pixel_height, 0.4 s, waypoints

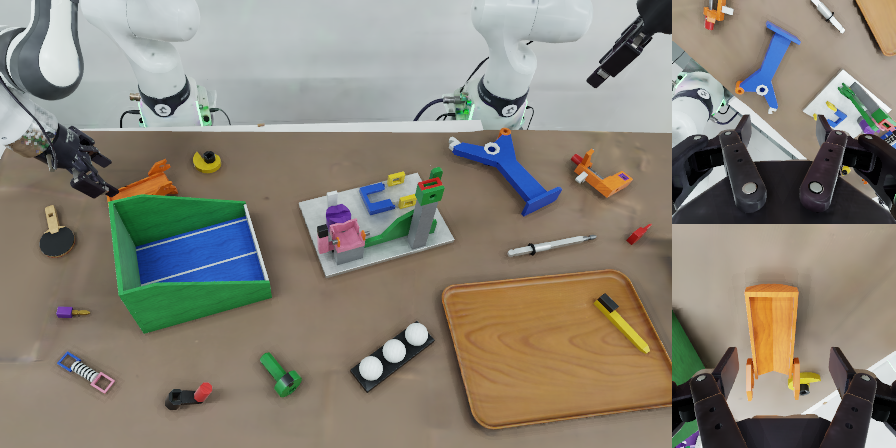R -434 822 688, 39 90 20, -39 -4 92, 77. L 449 556 709, -28 95 11, -57 -7 -82, 64. Camera 896, 2 82 58, 100 -2 0

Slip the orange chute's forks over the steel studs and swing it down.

R116183069496504497499 L600072341500500500501
